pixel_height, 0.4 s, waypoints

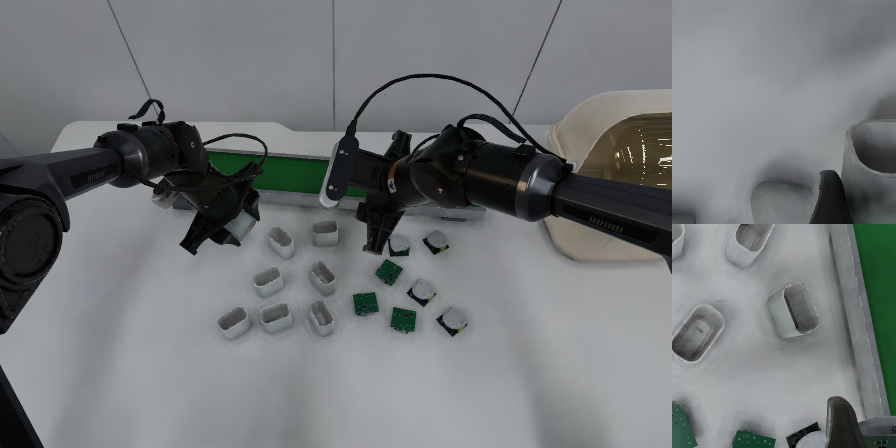R 44 495 394, -31 83 46, 26 -39 88, 37. L -155 583 409, 20 97 15, 57 -24 79, 46. Camera 677, 0 82 58, 100 0 0

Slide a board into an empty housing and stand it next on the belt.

R366201182499501500463 L235223119528527517455
